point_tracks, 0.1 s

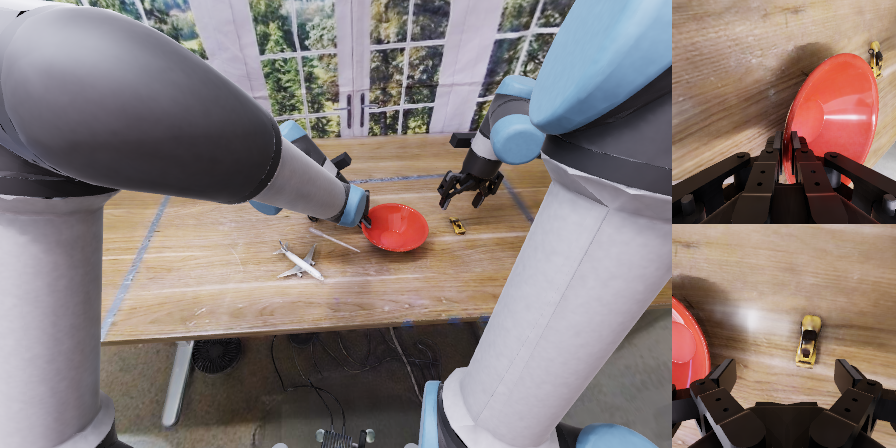R 308 -47 784, -13 71 69, 97 -6 24, 85. L 70 -5 792, 62 62 49, 77 -33 -55, 7. Camera 623, -1 -69 -72
0: (481.0, 164.8, 0.701)
1: (440.8, 206.2, 0.772)
2: (477.6, 204.3, 0.797)
10: (334.4, 190.0, 0.733)
11: (368.3, 220.2, 0.784)
12: (359.5, 223.7, 0.799)

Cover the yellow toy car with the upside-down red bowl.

0: (482.2, 157.9, 0.686)
1: (439.3, 200.9, 0.748)
2: (473.6, 199.2, 0.785)
10: (334.8, 187.1, 0.726)
11: (367.8, 218.3, 0.779)
12: (361.2, 221.0, 0.790)
